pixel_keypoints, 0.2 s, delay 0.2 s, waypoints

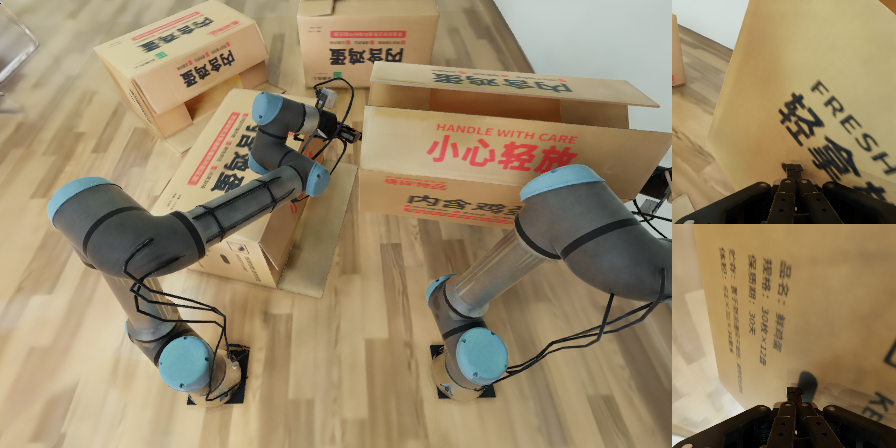R 703 -163 919, -56 -44 70, -71 -17 -68, 0. L 73 -253 979, 78 6 62, 49 55 -68, 0. Camera 1060, -2 -56 -83

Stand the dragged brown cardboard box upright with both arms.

R824500479773468486775461486 L513364546548387528542387538
